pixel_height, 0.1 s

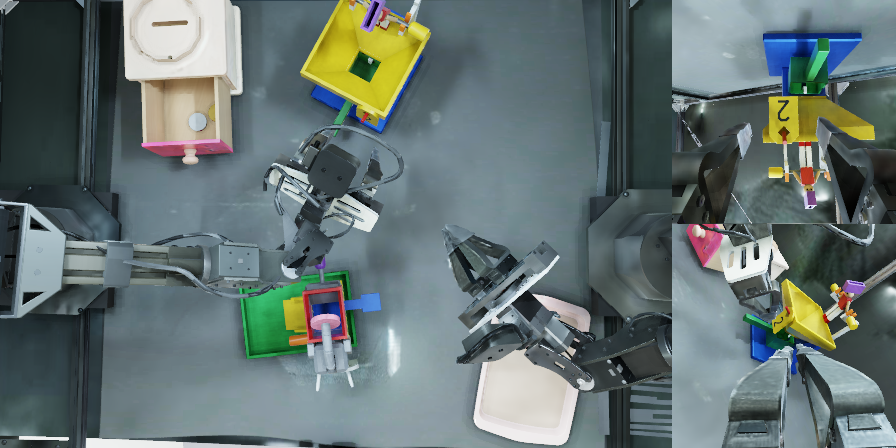R 124 676 19, -70 16 70, 41 -71 57, 0. L -1 744 143, 38 48 79, -89 -3 45, 57. Camera 876, -3 100 5, 100 3 0

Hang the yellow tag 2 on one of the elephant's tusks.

R449234202500500500500 L354141127500502500501
